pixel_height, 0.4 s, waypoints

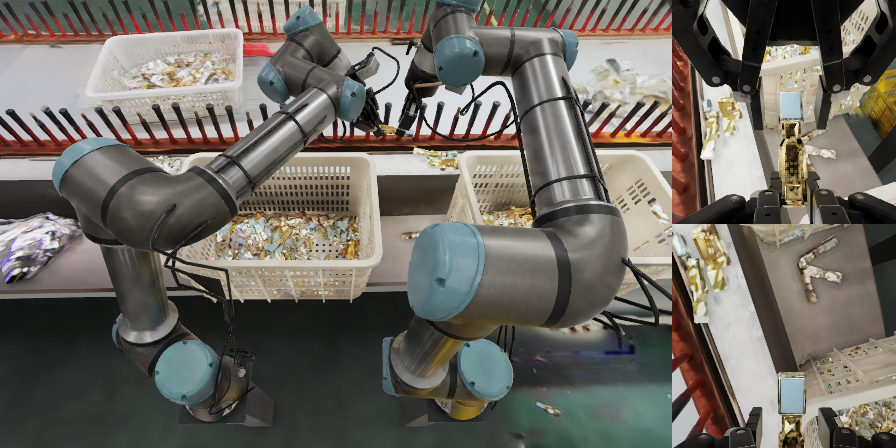R 161 585 687, -19 98 6, -27 0 -96, 45. L 108 608 701, 59 79 -16, -27 1 -96, 20. Camera 977, 0 83 56, 100 0 0

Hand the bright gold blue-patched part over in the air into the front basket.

R420110442500500500500 L340151334502512501480
